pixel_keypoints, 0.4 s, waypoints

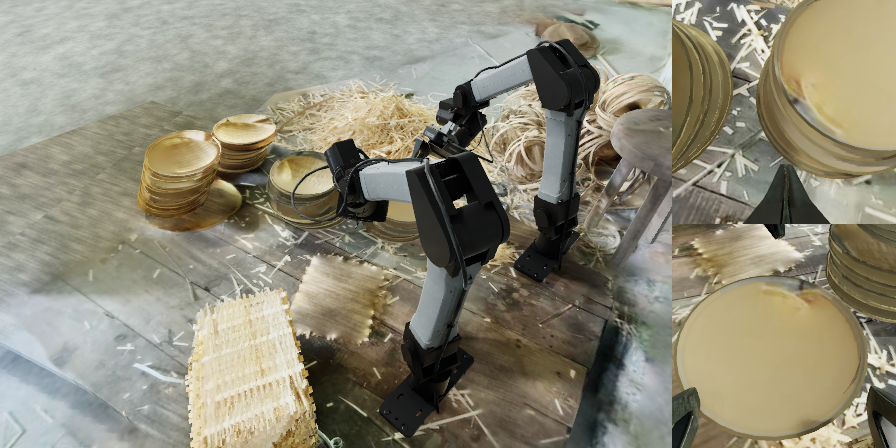R 219 -119 1121, -66 75 -5, -64 -53 56, 97. L 69 -30 1025, 18 13 97, 97 15 -20, 0. Camera 792, 0 -73 -69

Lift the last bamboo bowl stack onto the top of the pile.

R620399522609470515571437523 L532483512541497511533495511
